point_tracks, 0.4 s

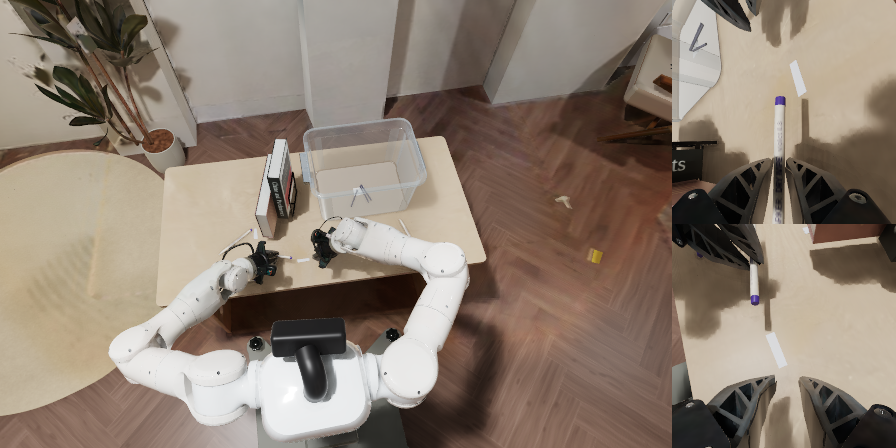R -74 103 1415, -51 27 82, 26 -86 45, 25. L -215 114 1423, 43 -15 89, -12 97 22, 9. Camera 1360, 0 -47 -88
0: (332.0, 245.4, 1.317)
1: (313.2, 259.0, 1.405)
2: (316.7, 247.7, 1.425)
10: (254.5, 264.5, 1.316)
11: (274.8, 260.2, 1.426)
12: (275.5, 252.4, 1.420)

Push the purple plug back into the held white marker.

0: (364.7, 246.3, 1.314)
1: (345.2, 256.2, 1.412)
2: (351.4, 246.4, 1.430)
10: (233.5, 255.7, 1.314)
11: (253.2, 262.3, 1.422)
12: (253.9, 256.7, 1.425)
